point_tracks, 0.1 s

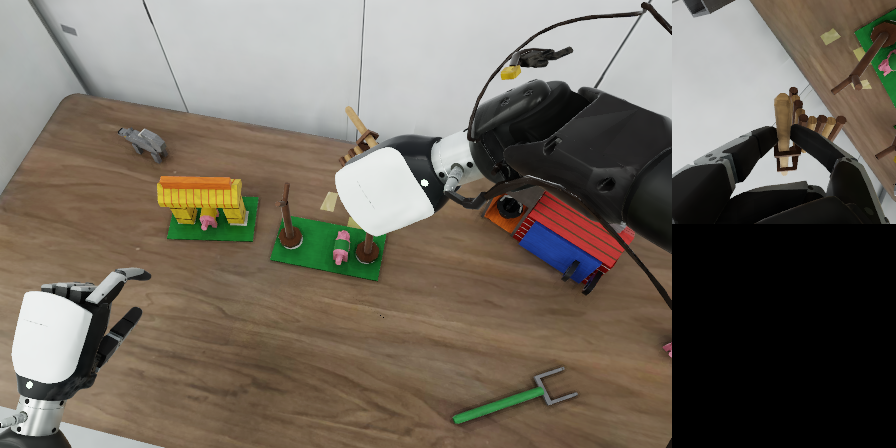R 80 -52 613, 15 -38 91, -71 61 36, 8, tips -6 141 175, -4 169 169, -12 129 110, -34 125 105, -51 127 109. L -257 94 638, 50 -18 85, 31 -88 -37, 45, tips 55 123 171, 51 189 164, 41 132 105, 62 129 97, 78 128 96. Camera 764, 0 -48 -88
0: (396.9, 217.6, 0.503)
1: (408.7, 175.4, 0.608)
2: (391.7, 189.8, 0.618)
3: (-0.006, 0.141, 0.175)
4: (-0.004, 0.169, 0.169)
5: (-0.012, 0.129, 0.110)
6: (-0.034, 0.125, 0.105)
7: (-0.051, 0.127, 0.109)
10: (47.1, 329.3, 0.537)
11: (143.3, 275.3, 0.626)
12: (135.3, 315.9, 0.650)
13: (0.055, 0.123, 0.171)
14: (0.051, 0.189, 0.164)
15: (0.041, 0.132, 0.105)
16: (0.062, 0.129, 0.097)
17: (0.078, 0.128, 0.096)

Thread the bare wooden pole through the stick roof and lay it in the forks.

0: (392.0, 221.7, 0.505)
1: (394.8, 174.5, 0.609)
2: (384.6, 186.3, 0.617)
4: (-0.004, 0.170, 0.169)
10: (47.4, 329.2, 0.537)
11: (143.9, 273.5, 0.625)
12: (135.2, 317.6, 0.651)
14: (0.051, 0.188, 0.164)
